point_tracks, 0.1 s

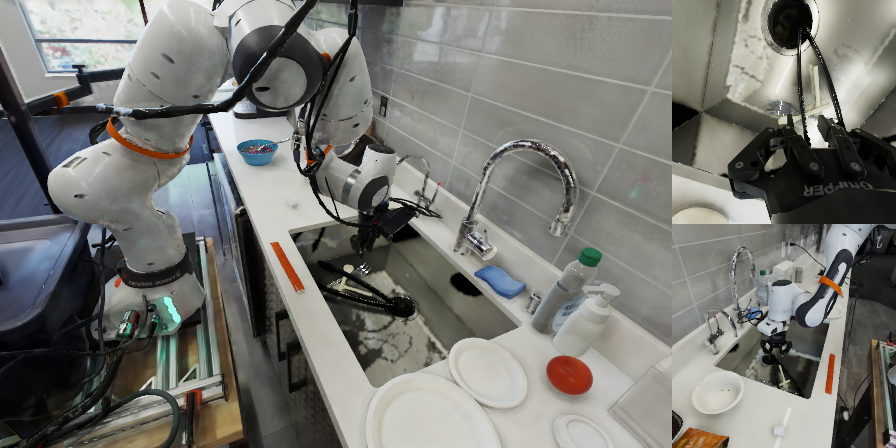R 89 83 1008, -6 77 63, -68 43 -59, 41. Camera 787, 5 -82 -57
0: (369.8, 220.5, 0.933)
1: (371.1, 246.4, 1.026)
2: (358.7, 256.0, 0.990)

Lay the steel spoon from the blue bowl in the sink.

0: (358.4, 201.5, 0.934)
1: (360.9, 229.1, 1.027)
2: (345.1, 235.4, 1.000)
